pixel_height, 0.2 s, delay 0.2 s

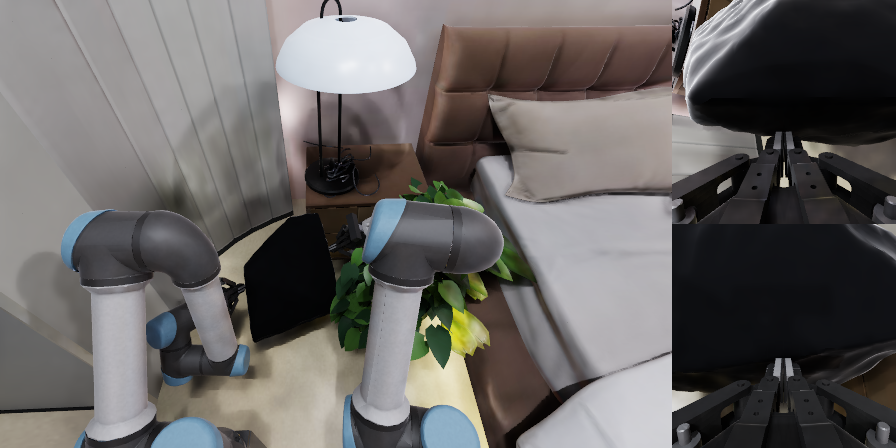R -3 905 718, -74 67 5, -16 -26 95, 1. L -304 900 548, 42 52 74, 12 78 -61, 1. Camera 1187, 0 73 68, 100 0 0

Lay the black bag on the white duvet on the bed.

R351240344499508507499 L253274349501512499499
